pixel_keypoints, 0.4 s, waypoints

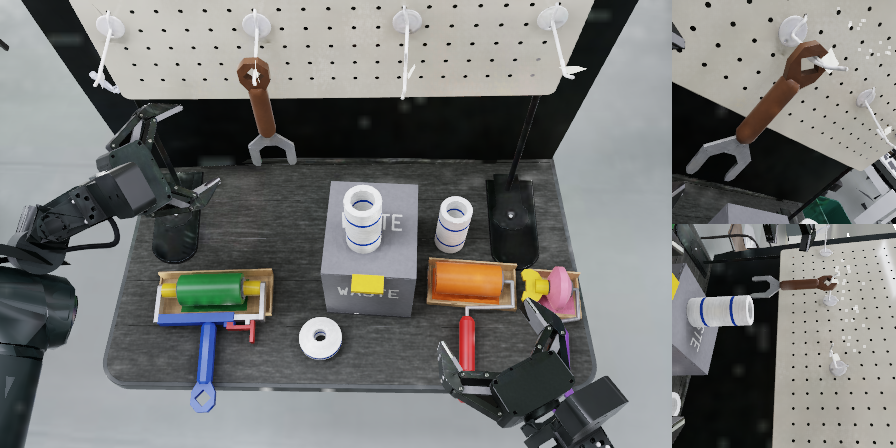R 161 103 660, -45 -76 47, 89 -39 21, 107. L -172 -101 729, 68 -50 54, 41 87 28, 95. Camera 865, -5 -52 -85

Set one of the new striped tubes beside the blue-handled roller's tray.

L326452460407467502408353476
